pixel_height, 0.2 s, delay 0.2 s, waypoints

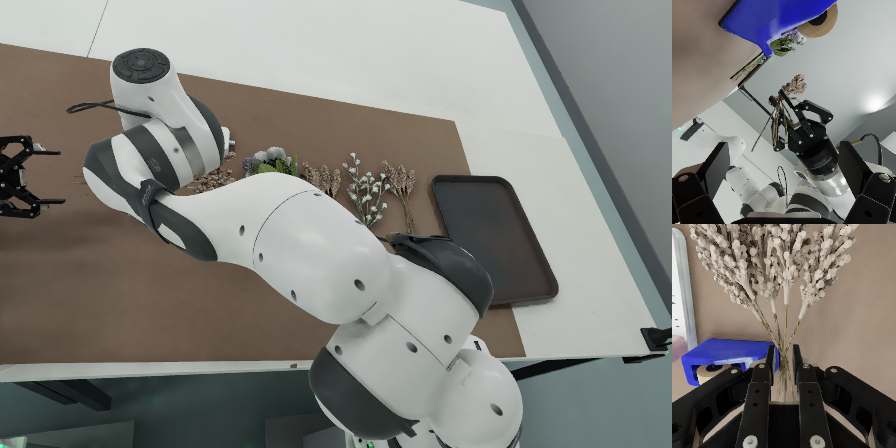R -156 729 493, -2 99 16, 19 16 -97, 20. L -335 726 468, 98 0 19, -14 -68 72, 88. Camera 851, 23 82 52, 96 -27 0

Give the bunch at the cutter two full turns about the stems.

R164179127495500501480 L061178126566500513499
